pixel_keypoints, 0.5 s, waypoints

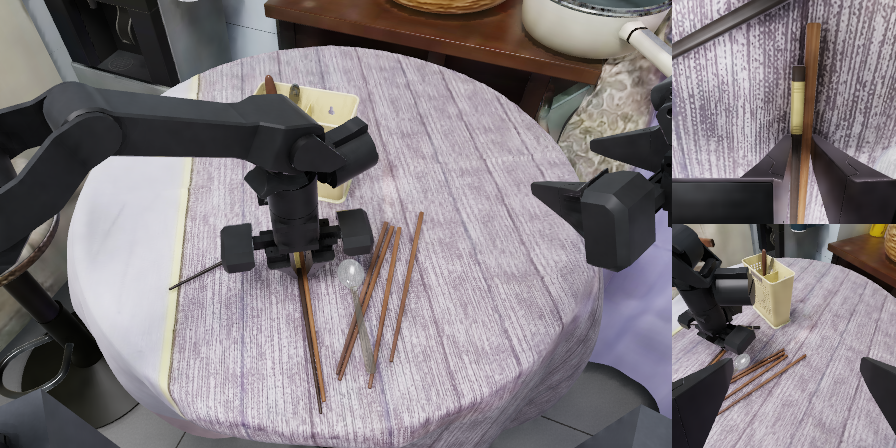R 212 -50 411, -54 -20 82, 78 -48 40, 86. L -49 65 641, 0 63 77, 98 -13 11, 9. Camera 550, 1 -64 -77

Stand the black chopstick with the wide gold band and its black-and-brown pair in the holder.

R885444501 L458455449471546455456549457
